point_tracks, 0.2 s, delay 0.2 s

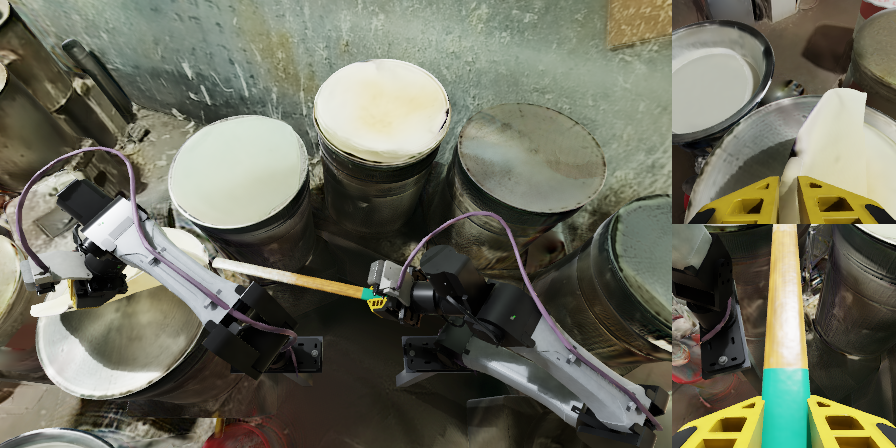R 75 139 694, -77 11 63, 24 -86 44, 18. L -441 128 623, -67 67 31, -56 -73 40, 9. Camera 1694, -2 -46 -89
0: (433.8, 297.7, 0.619)
1: (373.0, 306.1, 0.686)
2: (376.8, 287.1, 0.703)
10: (113.1, 253.2, 0.587)
11: (77.0, 291.9, 0.629)
12: (81.6, 305.5, 0.618)

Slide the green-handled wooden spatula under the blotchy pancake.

0: (433.8, 297.7, 0.619)
1: (373.9, 301.5, 0.690)
2: (375.9, 291.5, 0.699)
10: (113.0, 253.2, 0.586)
11: (77.6, 294.0, 0.627)
12: (80.8, 303.4, 0.619)
